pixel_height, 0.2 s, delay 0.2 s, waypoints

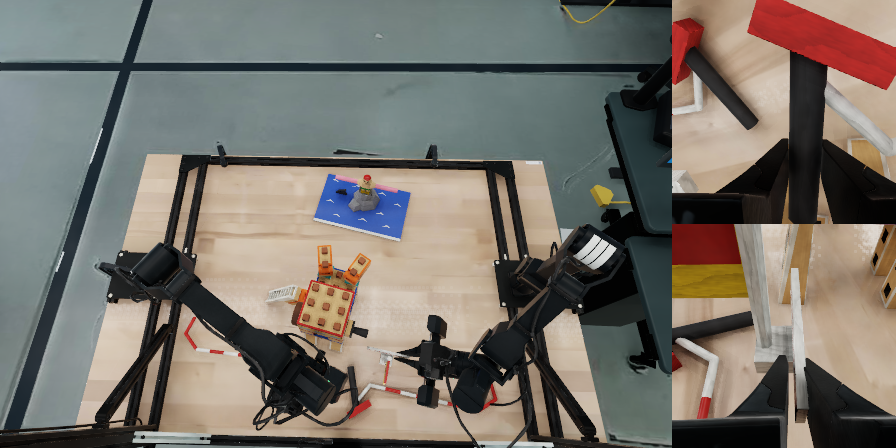R 145 952 114, -84 51 20, 23 -2 97, 5. L -52 935 88, 28 96 7, -86 22 46, 16. Camera 1034, 0 91 42, 100 0 0

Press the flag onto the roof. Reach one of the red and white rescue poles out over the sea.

R400357096500500499495 L309368119500509494484
